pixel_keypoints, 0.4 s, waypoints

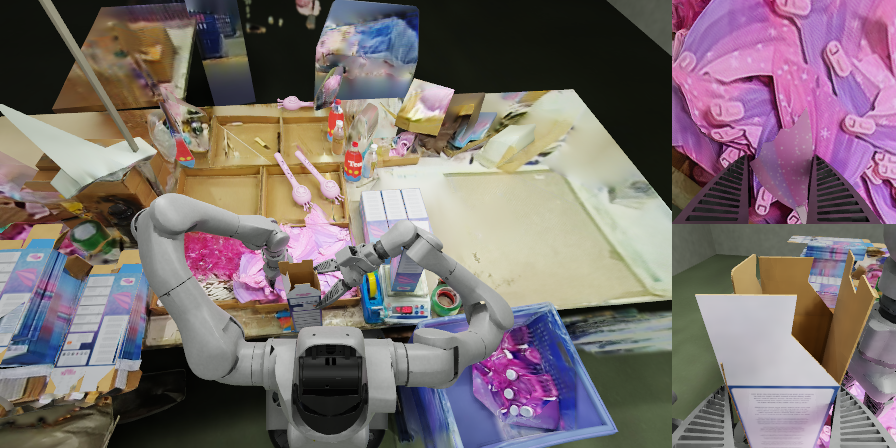R -69 202 1075, -79 51 33, -29 -79 53, 105. L -207 209 1299, -6 54 84, 77 -51 38, 63. Camera 1280, 3 -56 -82

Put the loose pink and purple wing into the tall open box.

R509571501483624503473574498 L441559485452573484436590487
